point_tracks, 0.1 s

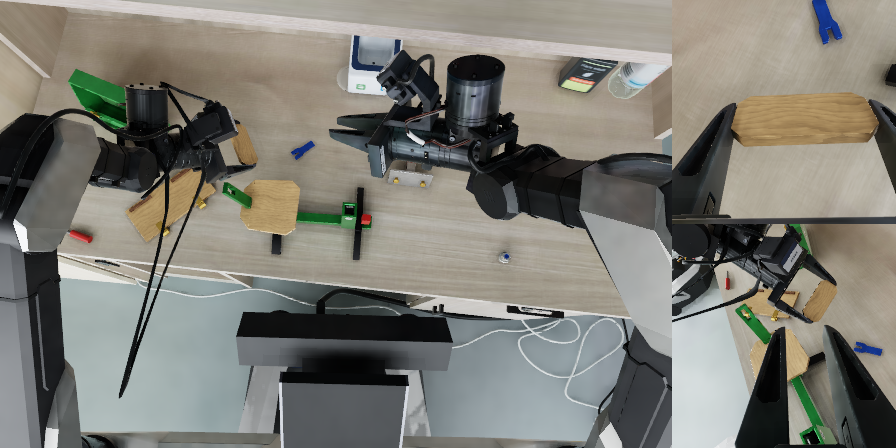R 7 -125 610, -88 -23 41, 44 -70 57, 21. L -163 -137 818, 68 -20 70, 36 93 -9, 75. Camera 830, 0 -23 -97
0: (430.8, 141.5, 0.561)
1: (334.1, 136.5, 0.598)
2: (347.9, 118.1, 0.622)
10: (178.4, 151.0, 0.734)
11: (251.4, 170.2, 0.814)
12: (232.6, 120.0, 0.822)

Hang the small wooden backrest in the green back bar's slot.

0: (430.8, 141.5, 0.561)
1: (334.0, 136.6, 0.598)
2: (348.0, 117.9, 0.622)
10: (188.1, 135.2, 0.685)
11: (257.4, 140.4, 0.773)
12: (246.5, 108.3, 0.768)
